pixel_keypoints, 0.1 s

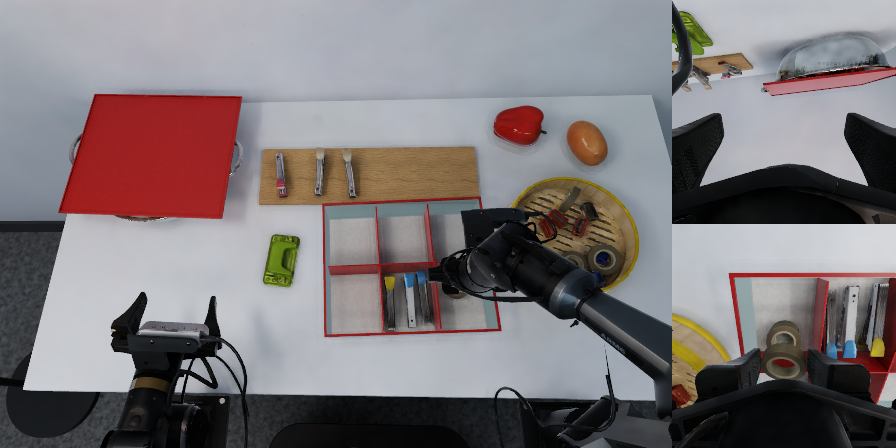R 212 89 775, 6 25 97, -100 4 5, 48. L -242 122 733, 1 -71 70, -100 -6 -5, 100. Camera 854, -5 -38 -92

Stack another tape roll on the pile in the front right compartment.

R644569536635586532620586529 L321728500303616500382622500
